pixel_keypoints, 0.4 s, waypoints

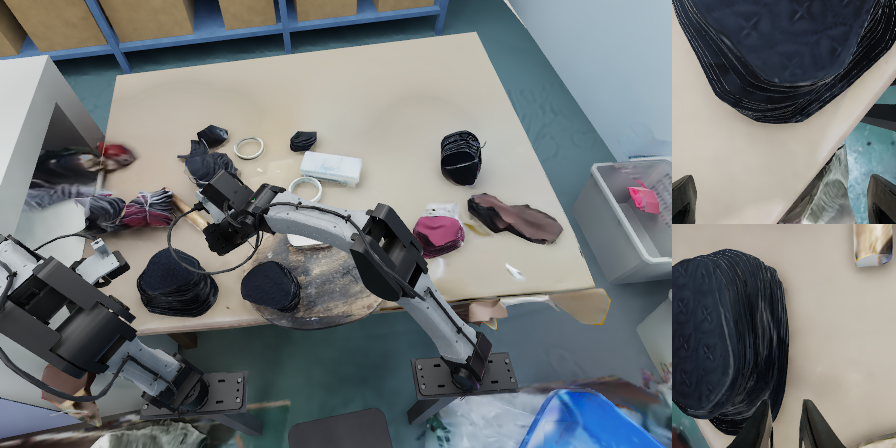R -270 46 873, -61 36 70, 57 -41 71, 16. L -464 149 812, 29 29 91, 69 60 -41, 84. Camera 861, -2 -54 -84

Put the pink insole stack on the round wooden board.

R463471505427535476451490533 L217586473283622483261573476
